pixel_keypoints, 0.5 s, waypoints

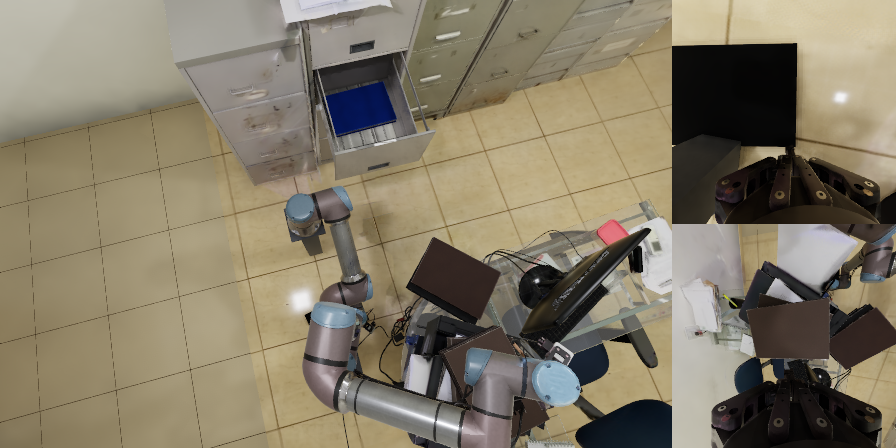R 504 406 901, 33 37 87, -26 -85 46, 1. L 142 616 2141, 4 38 92, 91 -40 12, 0. Camera 2306, 0 -24 -97

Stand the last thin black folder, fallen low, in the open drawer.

R700734500693737502691728498 L523651504524653504521655504
